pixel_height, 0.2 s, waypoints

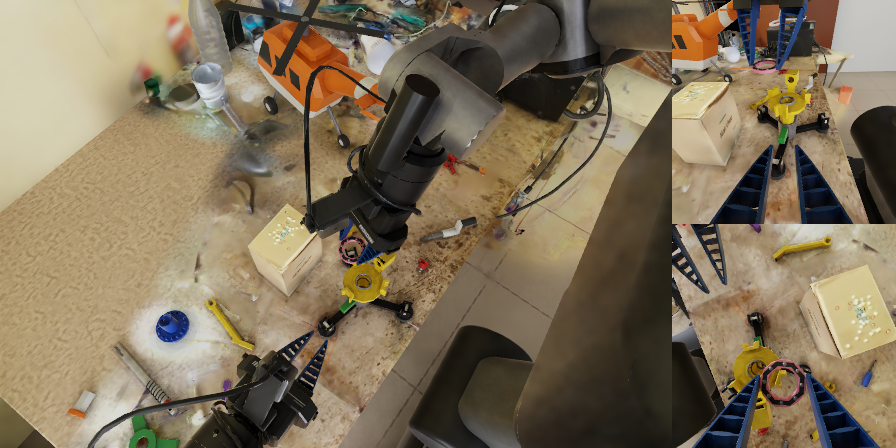R 27 575 276, -28 94 -17, -53 -1 85, 45. L -31 621 139, 55 26 79, 82 0 -57, 21. Camera 733, 0 88 48, 100 0 0

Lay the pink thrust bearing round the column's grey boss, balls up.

R366271138500480497455 L315344113500500500499
